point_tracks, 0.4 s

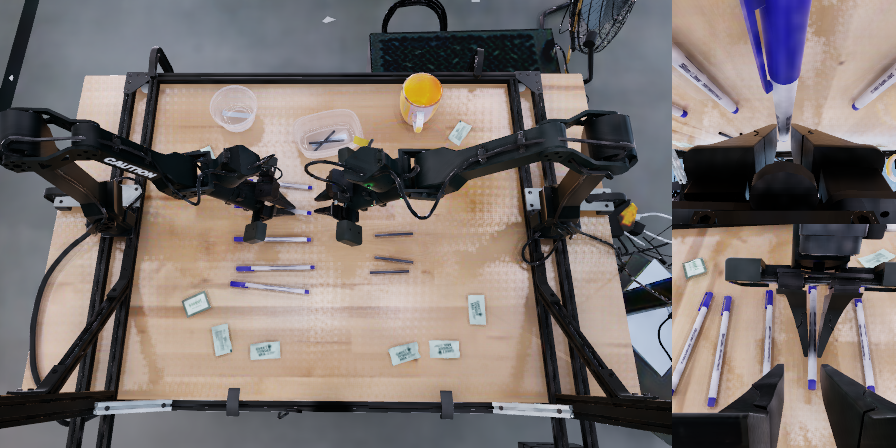R -30 -38 904, -78 17 60, 3 -95 31, 20. L -99 -30 990, 76 28 59, 11 -95 31, 8. Camera 972, -1 -31 -95
0: (371.7, 190.9, 0.832)
1: (320.1, 214.0, 0.897)
2: (320.9, 194.7, 0.910)
10: (239.9, 192.0, 0.919)
11: (290.5, 203.8, 0.994)
12: (288.7, 216.2, 0.986)

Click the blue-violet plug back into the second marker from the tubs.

0: (371.6, 190.9, 0.831)
1: (320.1, 214.2, 0.897)
2: (320.9, 194.6, 0.910)
10: (239.1, 192.6, 0.930)
11: (289.1, 206.5, 1.003)
12: (287.7, 215.2, 0.997)
